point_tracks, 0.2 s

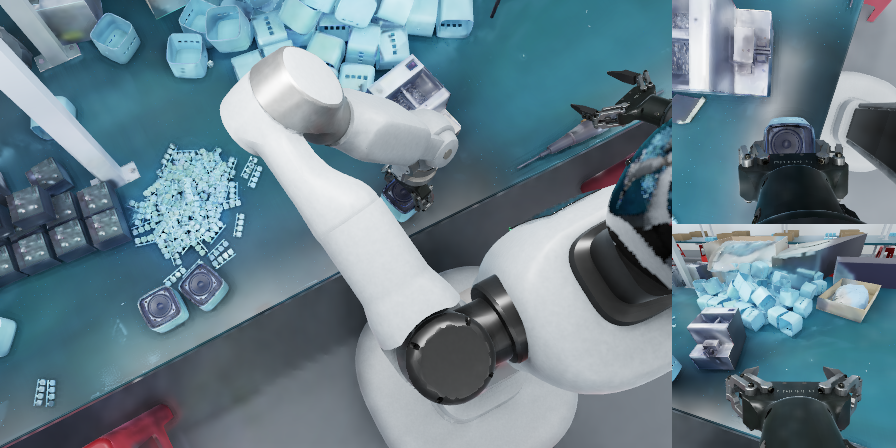R 485 -260 1229, -55 -43 71, 75 -63 20, 102. L 139 -58 1310, 0 26 97, 70 69 -18, 73. Camera 1317, 1 -26 -97
0: (645.0, 107.0, 1.143)
1: (567.4, 107.4, 1.217)
2: (609.9, 69.8, 1.241)
10: (410.5, 176.4, 1.194)
11: (420.3, 211.5, 1.302)
12: (387.5, 180.2, 1.319)

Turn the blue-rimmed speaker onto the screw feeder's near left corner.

10: (417.8, 175.2, 1.197)
11: (421.6, 209.2, 1.305)
12: (399.7, 180.3, 1.321)
